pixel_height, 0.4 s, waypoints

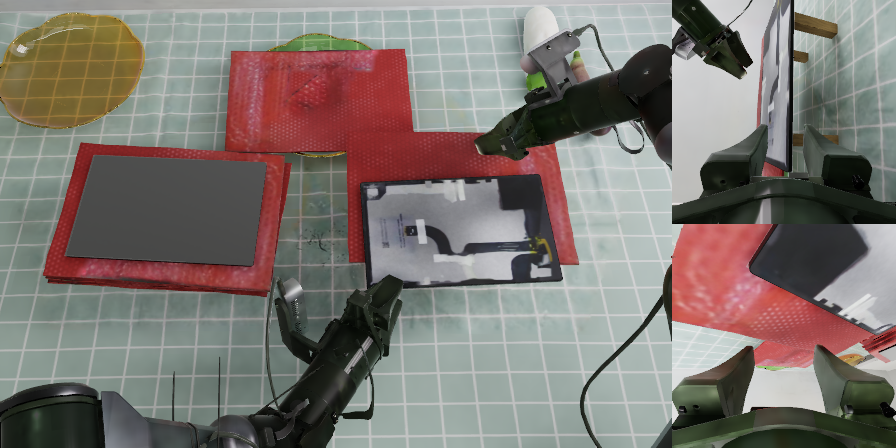R 200 667 465, -55 79 28, -70 -25 -67, 56. L 52 694 251, 53 25 81, 4 95 -32, 31. Camera 813, -2 89 45, 100 2 0

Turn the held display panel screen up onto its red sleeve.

R497133145500500500501 L401278108499500502499
